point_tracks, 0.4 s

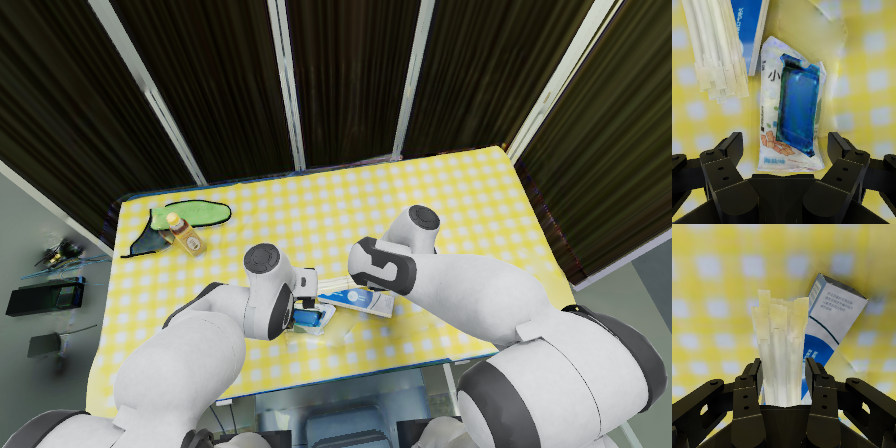R 96 147 1052, -25 49 83, 16 87 -47, 38. L -116 216 1014, 7 46 88, 0 89 -47, 74. Camera 1110, -1 -47 -88
0: (387.1, 259.3, 0.953)
1: (369.1, 267.9, 1.066)
2: (373.3, 287.6, 1.039)
10: (283.2, 291.8, 0.908)
11: (291.1, 323.7, 0.992)
12: (292.9, 288.7, 1.036)

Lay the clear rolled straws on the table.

0: (361.3, 261.4, 0.951)
1: (347.4, 276.0, 1.055)
2: (348.6, 282.9, 1.046)
10: (256.1, 277.8, 0.893)
11: (274.0, 310.4, 0.976)
12: (273.3, 275.5, 1.020)
